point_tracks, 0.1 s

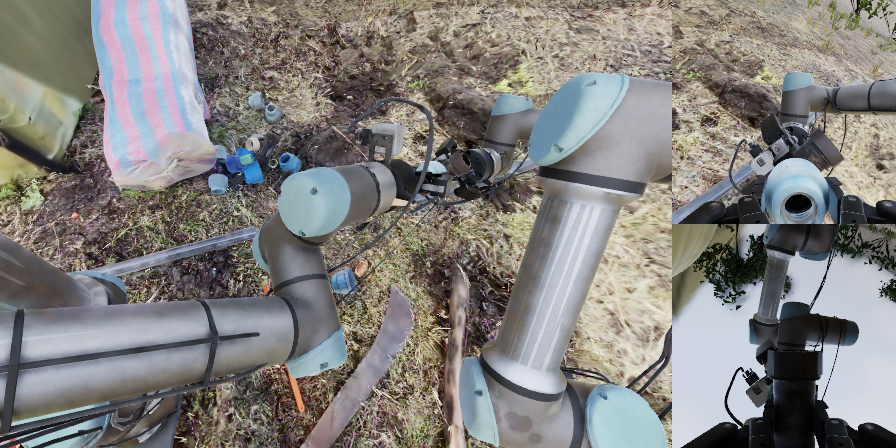R 204 -97 643, -68 21 -70, 40 91 -12, 34. L 168 -87 605, 65 -20 73, 75 26 -60, 52. Camera 872, 0 -42 -91
0: (468.4, 167.6, 0.727)
1: (436.7, 160.7, 0.646)
2: (449.2, 185.9, 0.639)
10: (394.2, 183.6, 0.518)
11: (448.4, 179.5, 0.584)
12: (411.7, 172.5, 0.627)

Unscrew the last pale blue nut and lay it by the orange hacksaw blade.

0: (468.4, 167.6, 0.727)
1: (440.7, 168.7, 0.644)
2: (445.3, 178.0, 0.642)
10: (393.8, 184.3, 0.517)
11: (436.9, 173.7, 0.594)
12: (421.7, 179.7, 0.615)
